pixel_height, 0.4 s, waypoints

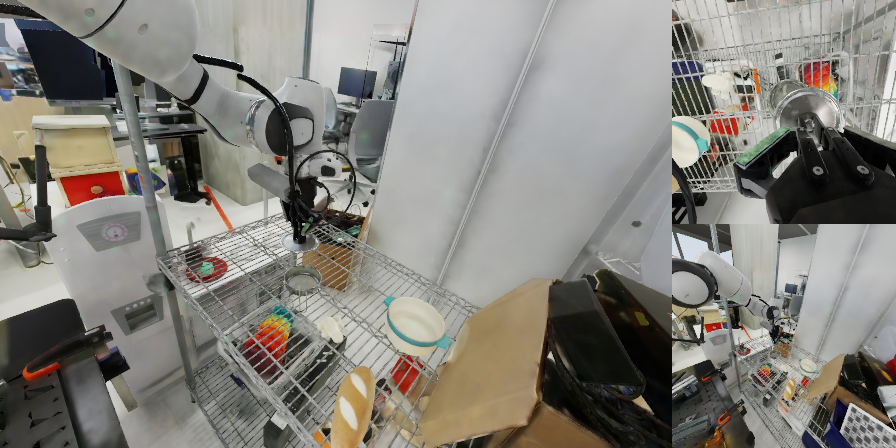R -45 372 577, 4 100 -2, -69 4 72, 17. Camera 512, 6 49 87, 99 -12 0

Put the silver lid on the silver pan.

R304253102501497504483
